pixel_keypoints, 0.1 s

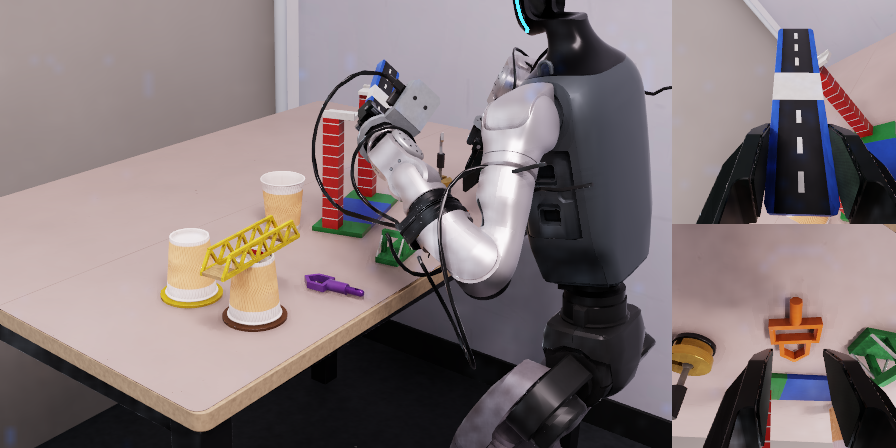R 215 -69 1542, -36 85 38, -21 33 -92, 33. L 58 -155 1352, -9 -43 90, 72 59 36, 36. Camera 564, 1 -93 -37

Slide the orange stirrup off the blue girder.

R660325510640428503628430495 L540367492520309480497289475
